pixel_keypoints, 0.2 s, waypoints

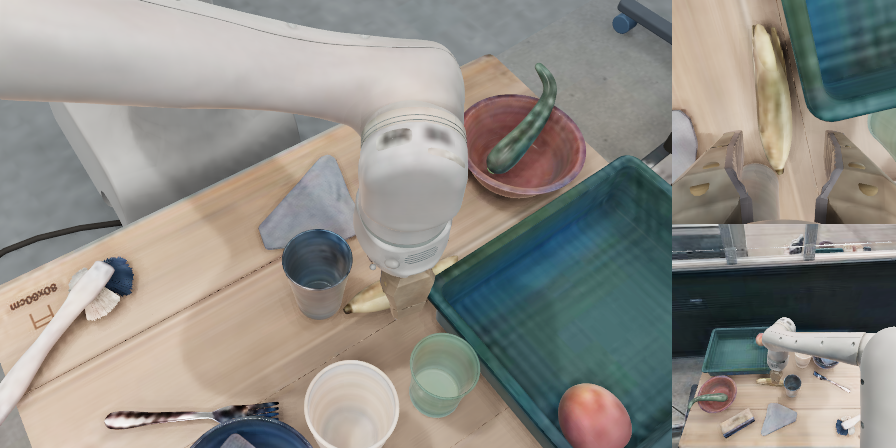R 63 63 725, 5 49 87, 34 81 -47, 75. Camera 707, 0 -55 -84

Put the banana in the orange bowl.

R558526540539546535572657534
